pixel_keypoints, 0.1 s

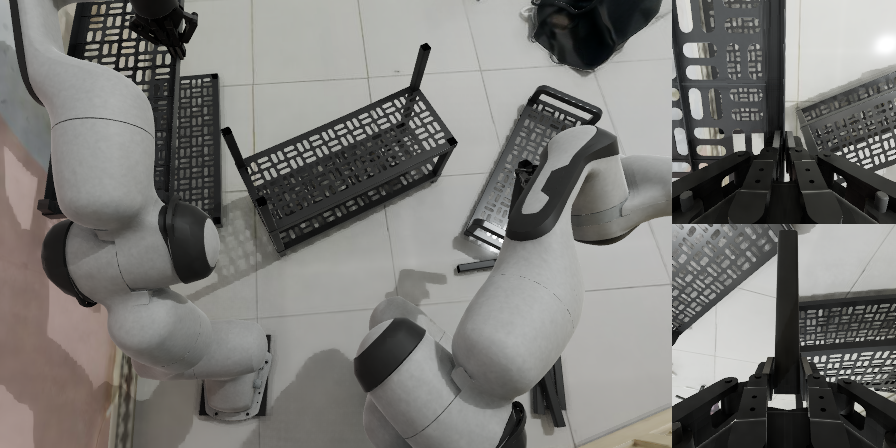R 413 -112 893, -24 -19 95, -92 36 -16, 21. L -317 -347 829, 0 36 93, 100 -7 3, 4. Camera 1190, 1 -35 -94

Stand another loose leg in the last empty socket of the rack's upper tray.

R736412503696397498689402502 L318163500347240500338241500
